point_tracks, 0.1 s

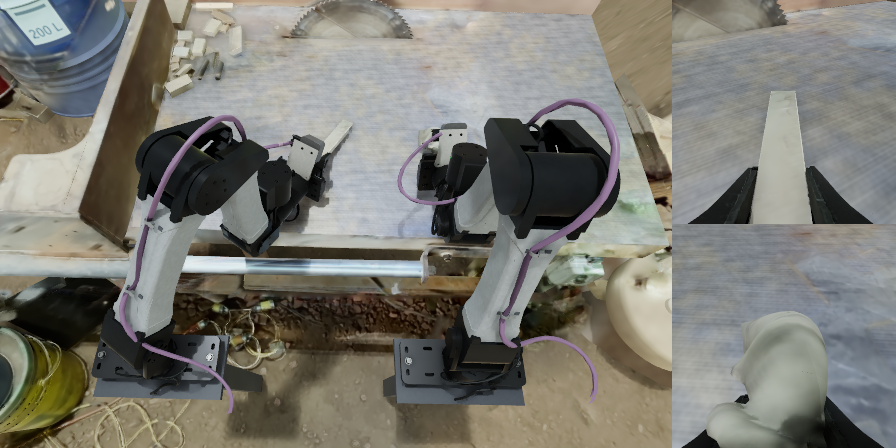R 208 -148 822, -4 -63 78, 100 -4 2, 33. L -33 -144 823, 48 -68 55, 87 46 -19, 23. Camera 726, 0 -41 -91
0: (450.0, 185.3, 0.729)
1: (422.5, 154.0, 0.821)
2: (447.4, 153.1, 0.822)
10: (288.9, 191.6, 0.758)
11: (329.2, 159.7, 0.819)
12: (311.5, 150.9, 0.828)

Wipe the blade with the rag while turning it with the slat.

0: (449.1, 186.2, 0.732)
1: (429.4, 154.8, 0.825)
2: (438.9, 154.4, 0.825)
10: (288.8, 191.6, 0.758)
11: (324.4, 157.4, 0.821)
12: (316.2, 153.3, 0.825)
